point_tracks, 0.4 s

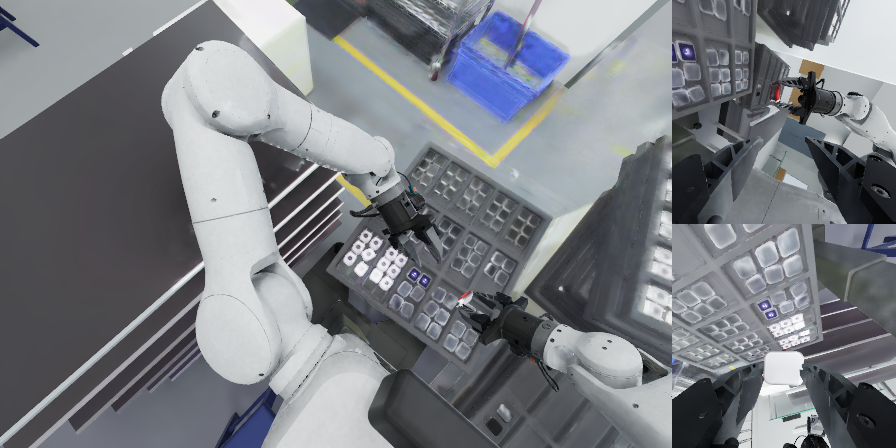R 318 183 650, -46 -19 87, -82 45 -34, 43. L 201 81 597, 54 83 10, 45 -18 -88, 51. Camera 939, 0 -25 -97
0: (520.7, 325.4, 0.546)
1: (476.5, 292.8, 0.661)
2: (459.4, 307.3, 0.639)
10: (398.6, 215.1, 0.585)
11: (439.4, 259.4, 0.566)
12: (415.4, 261.5, 0.628)

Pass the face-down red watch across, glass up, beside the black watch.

0: (503.4, 342.8, 0.586)
1: (468.0, 325.2, 0.705)
2: (463.2, 330.8, 0.700)
10: (398.5, 208.9, 0.589)
11: (420.2, 262.6, 0.584)
12: (402.0, 254.6, 0.651)
